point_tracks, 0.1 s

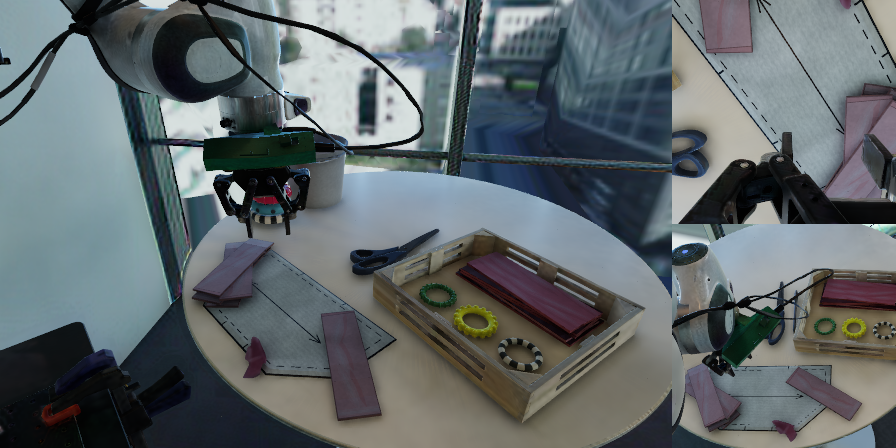R -106 8 658, 3 86 50, -99 8 -8, 53. Camera 463, -1 -88 -47
0: (259.7, 157.8, 0.598)
1: (292.3, 227.4, 0.661)
2: (245.6, 231.3, 0.655)

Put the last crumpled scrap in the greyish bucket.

0: (255.6, 173.9, 0.563)
1: (289.9, 245.7, 0.627)
2: (241.1, 249.9, 0.621)
